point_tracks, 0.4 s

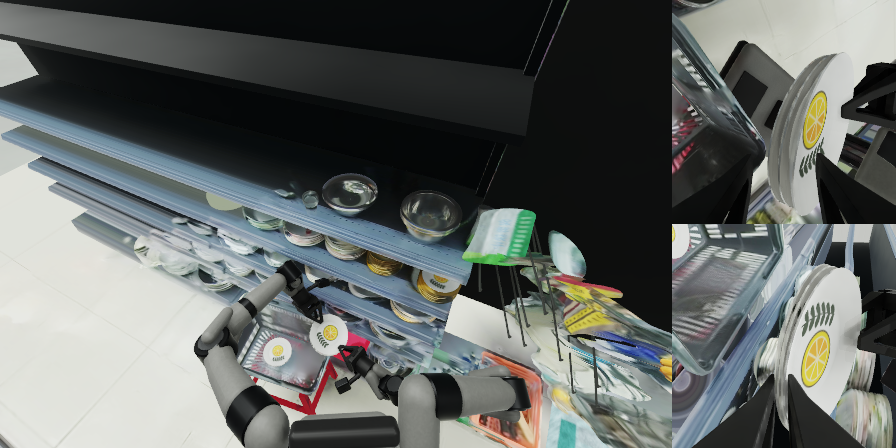R 19 426 1041, -69 -25 68, -26 -79 -55, 8. L -64 332 1073, 51 80 31, 49 3 -87, 39. Camera 996, -3 -69 -72
0: (368.3, 369.2, 0.960)
1: (342.6, 351.1, 1.049)
2: (340.6, 346.6, 1.034)
10: (299.0, 293.5, 1.036)
11: (321.5, 321.1, 1.047)
12: (314.0, 316.0, 1.099)

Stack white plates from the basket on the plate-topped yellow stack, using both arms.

0: (385.2, 366.2, 0.912)
1: (361.5, 344.1, 1.012)
2: (360.4, 340.0, 1.002)
10: (289.3, 287.8, 1.009)
11: (312.5, 316.0, 1.022)
12: (305.0, 310.9, 1.074)
